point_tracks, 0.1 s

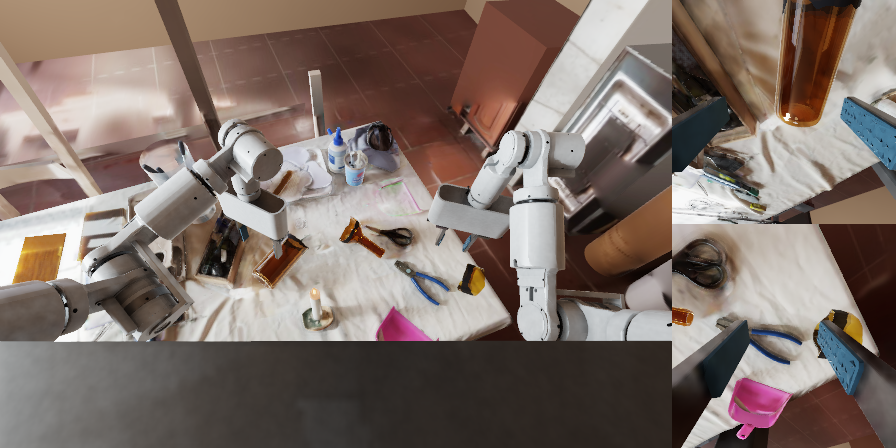R 284 47 781, 1 53 85, 96 24 -15, 56. L -183 50 783, -5 62 78, 88 40 -27, 93. Base. Head 0 58. Camera 817, -1 -53 -85
0: (469.2, 216.3, 0.679)
1: (436.5, 239.6, 0.787)
2: (467.9, 247.1, 0.775)
10: (253.6, 212.4, 0.689)
11: (280.2, 254.2, 0.768)
12: (242.7, 234.9, 0.798)
base: (0.000, 0.000, 0.000)
head: (0.000, 1.010)

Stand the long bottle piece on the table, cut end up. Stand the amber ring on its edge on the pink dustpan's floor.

0: (469.1, 216.4, 0.679)
1: (436.2, 239.6, 0.787)
2: (468.0, 247.2, 0.775)
10: (253.6, 212.5, 0.689)
11: (280.3, 254.4, 0.768)
12: (242.4, 234.9, 0.798)
base: (-0.001, 0.000, -0.020)
